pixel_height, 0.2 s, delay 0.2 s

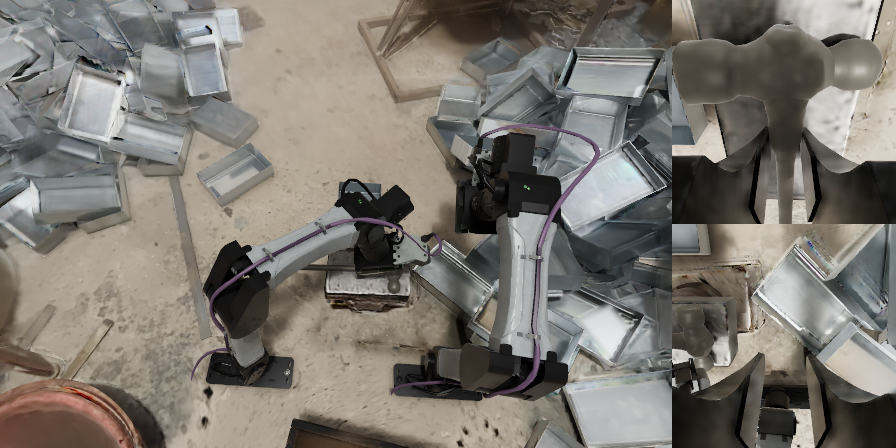R 269 636 384, 2 87 48, 100 1 -6, 34. L 78 775 355, 32 95 -2, -6 0 -100, 23. Camera 919, 0 85 53, 100 0 0

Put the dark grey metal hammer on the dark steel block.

R468227282500500500501 L370270143499499501527
